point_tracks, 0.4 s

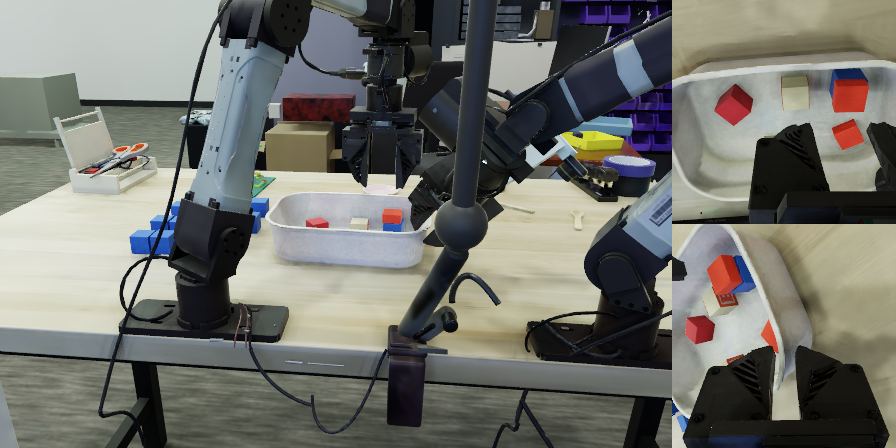R 132 12 786, -25 44 86, 61 76 -21, 16. L 77 -78 885, 0 93 36, 97 8 -21, 46. Camera 349, 0 -93 -36
0: (460.4, 193.2, 0.683)
1: (416.2, 223.0, 0.790)
2: (431.8, 241.7, 0.783)
10: (384.0, 106.2, 0.841)
11: (401.0, 179.4, 0.878)
12: (362.3, 176.9, 0.892)

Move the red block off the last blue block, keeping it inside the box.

0: (460.5, 193.3, 0.683)
1: (416.3, 223.4, 0.790)
2: (431.7, 241.7, 0.782)
10: (400.7, 118.1, 0.839)
11: (417.1, 191.1, 0.875)
12: (378.2, 188.8, 0.887)
